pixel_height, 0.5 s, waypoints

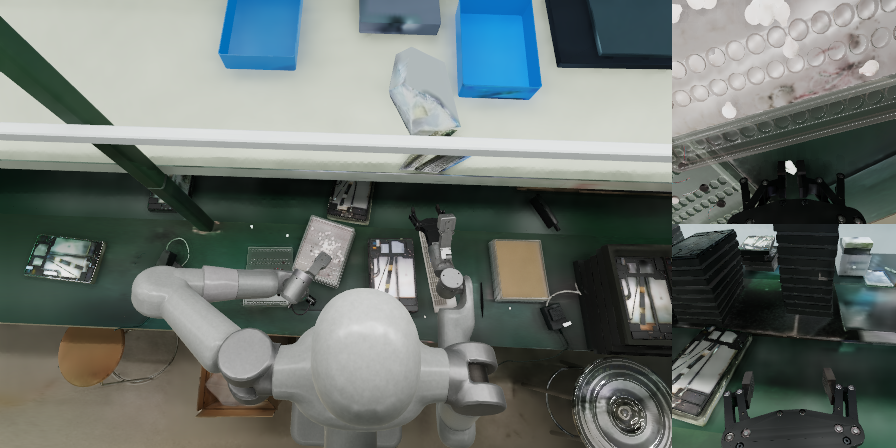R 277 1084 388, -11 29 95, 99 -1 12, 71. L -118 1272 141, 0 100 0, 84 0 -54, 11. Camera 1282, -1 95 30, 100 1 0

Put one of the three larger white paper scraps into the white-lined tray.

L304297021500500500493
